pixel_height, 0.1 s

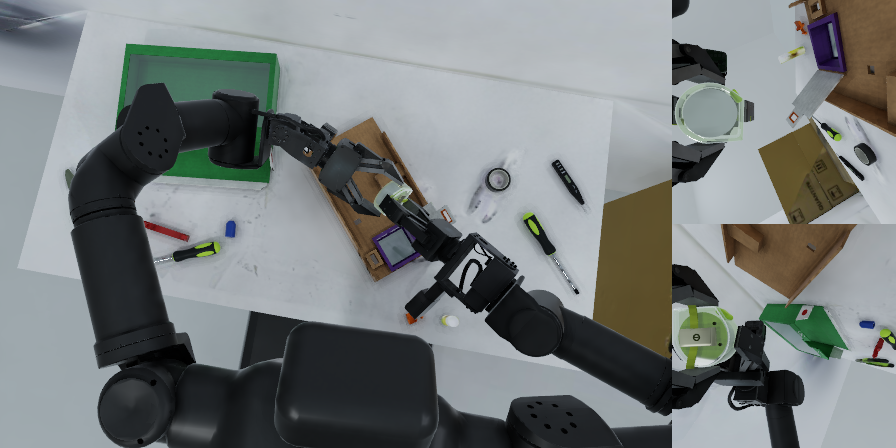R 101 959 167, -68 28 68, -50 -85 -14, 62. L 87 960 181, 83 20 -51, 54 -44 72, 61. Camera 1191, 0 99 14, 100 0 0

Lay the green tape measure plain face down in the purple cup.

R396203232500500500459 L387196231500500500464
